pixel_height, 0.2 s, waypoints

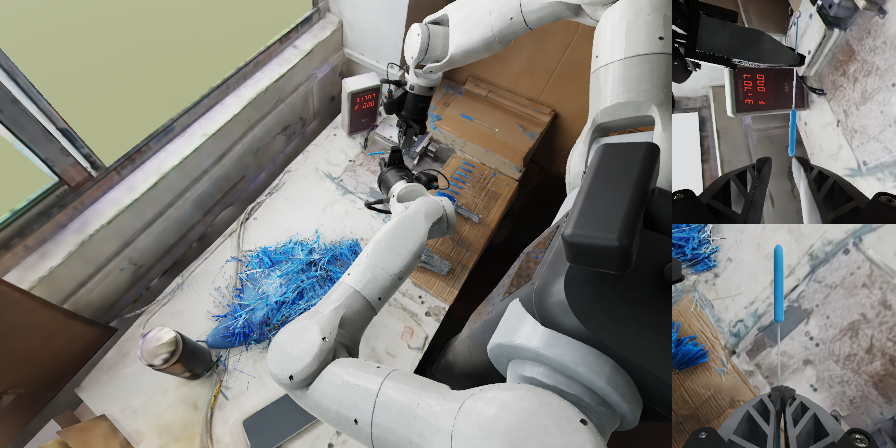R 178 676 617, -14 94 -32, -21 29 93, 1. L 112 639 542, -18 42 89, 8 91 -41, 15. Camera 833, 0 87 50, 100 0 0

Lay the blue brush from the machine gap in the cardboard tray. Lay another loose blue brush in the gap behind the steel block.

R408128178511497511499 L382162194500500500501
